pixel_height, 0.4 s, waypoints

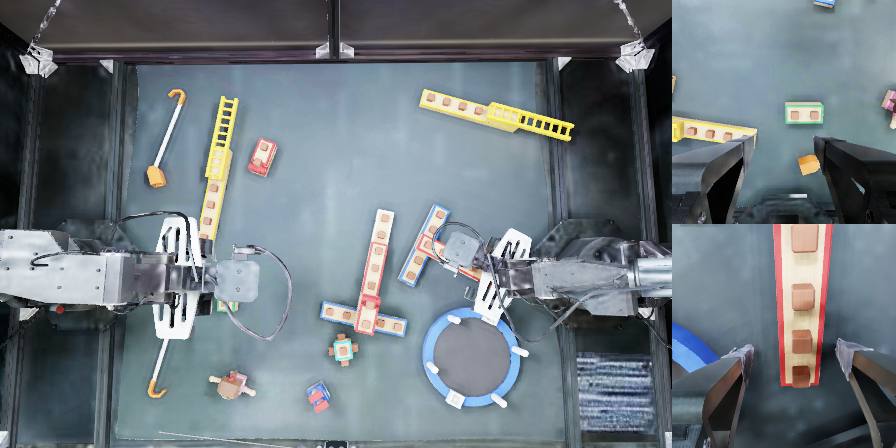R 253 824 3, -14 99 6, 45 1 89, 59. L -189 649 -3, 17 99 0, -1 1 -100, 43. Camera 853, -1 99 11, 100 1 0

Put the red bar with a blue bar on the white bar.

R481272018501499494501 L210276204500500500501
